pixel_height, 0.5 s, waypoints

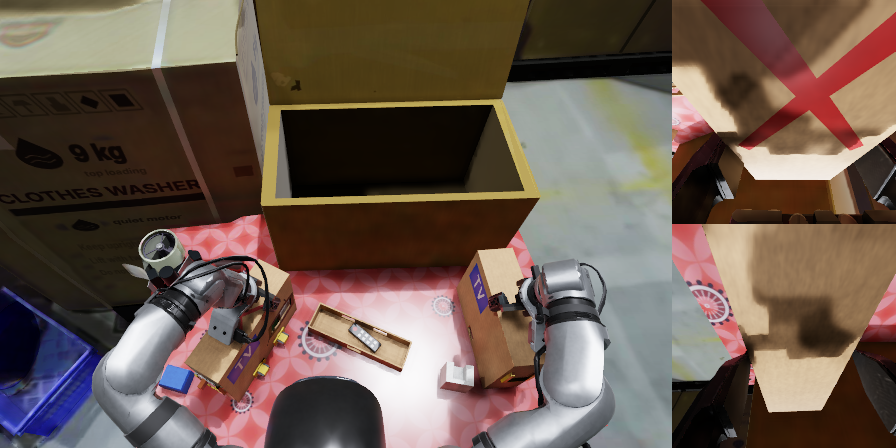R 326 718 297, -4 97 26, -100 -2 -9, 79. L -153 741 324, 17 93 33, -88 0 47, 72. Camera 899, 0 83 55, 100 0 0

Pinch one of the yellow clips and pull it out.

R512299229501504509501 L259295158500500500459
